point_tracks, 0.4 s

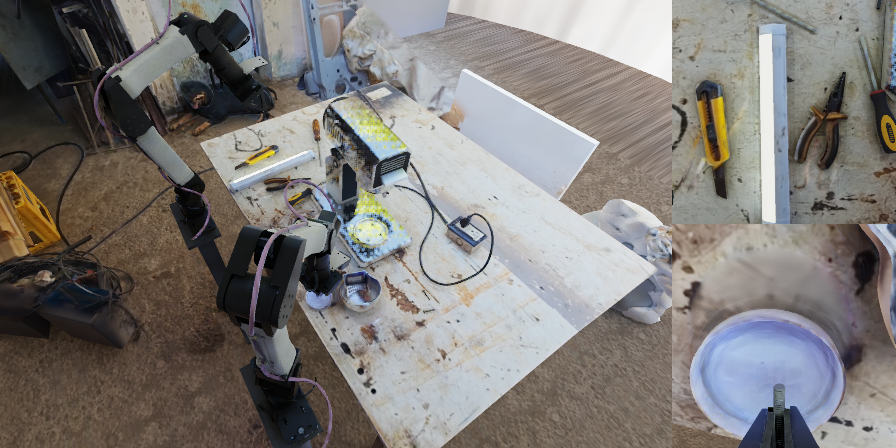R -42 175 897, 1 64 76, 79 46 -40, 3. L -235 -362 1005, 38 37 85, 55 65 -53, 90. Camera 841, 0 -65 -76
0: (317.7, 265.8, 0.805)
1: (316.4, 289.0, 0.901)
2: (323.4, 293.9, 0.892)
10: (228.1, 68.5, 0.903)
11: (263.3, 108.2, 0.976)
12: (247.1, 91.0, 1.034)

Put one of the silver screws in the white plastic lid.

0: (319.5, 272.4, 0.820)
1: (318.3, 295.3, 0.915)
2: (324.1, 299.5, 0.907)
